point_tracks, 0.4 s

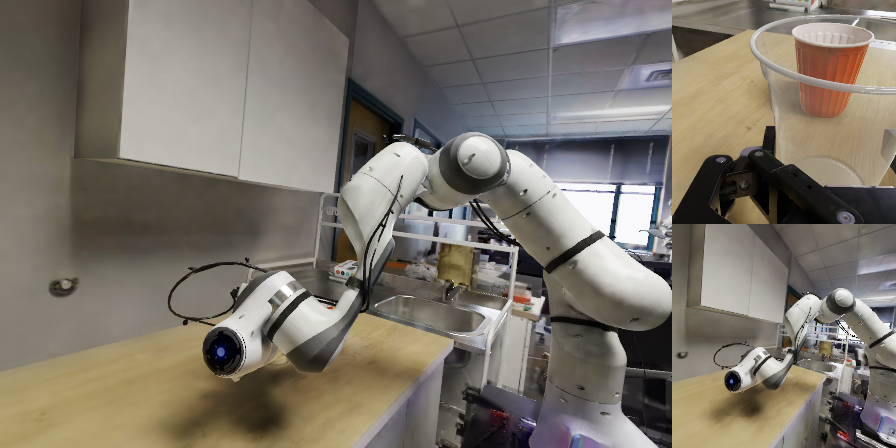R -111 263 800, 16 23 96, 98 10 -19, 79. Camera 389, 9 -99 -5
0: (274.1, 335.7, 0.684)
1: (271.8, 327.5, 0.809)
2: (310.1, 334.0, 0.791)

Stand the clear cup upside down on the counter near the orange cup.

0: (278.6, 322.7, 0.682)
1: (275.4, 317.4, 0.806)
2: (314.1, 323.3, 0.788)
